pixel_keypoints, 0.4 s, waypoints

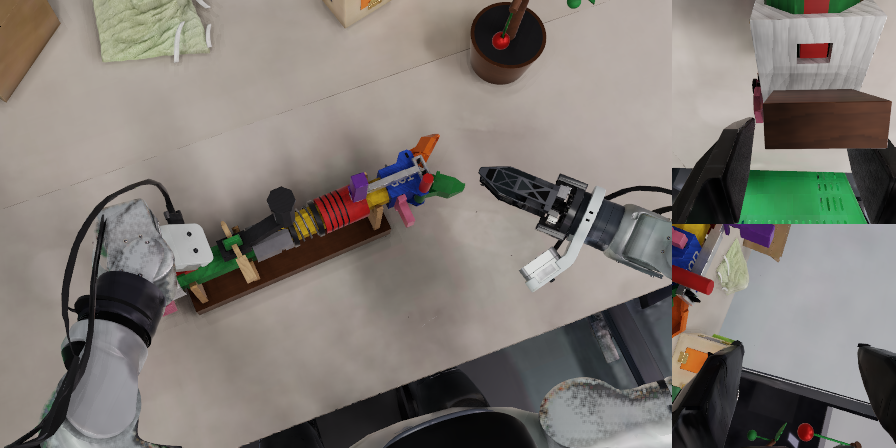R 161 -49 776, -89 -39 22, -22 -4 -97, 64. L -237 77 851, -27 39 88, 39 88 -27, 47. Camera 940, 0 -30 -96

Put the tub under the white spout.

R767497500656435500654423500 L298549508305640508288569506
